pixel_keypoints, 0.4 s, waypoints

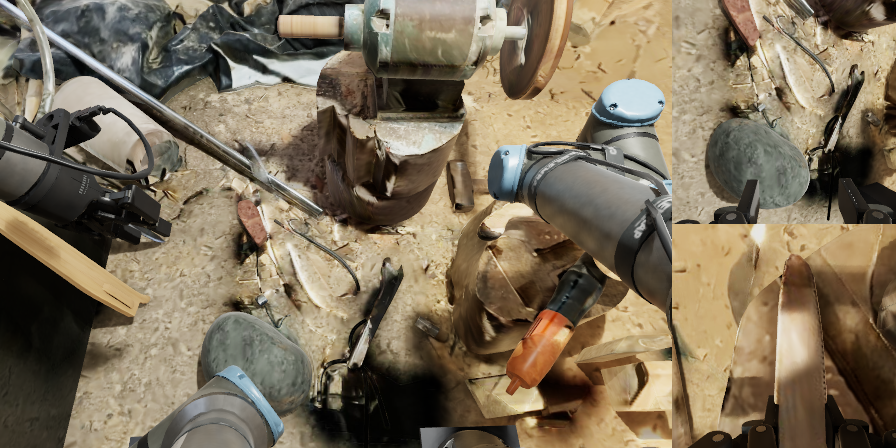R 452 -21 808, 21 46 86, -17 88 -44, 30. L -274 13 595, 42 39 82, 91 -20 -36, 56. Camera 947, 1 -44 -90

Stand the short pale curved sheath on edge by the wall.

R716440421690476434692491451 L237459499336504498295520501
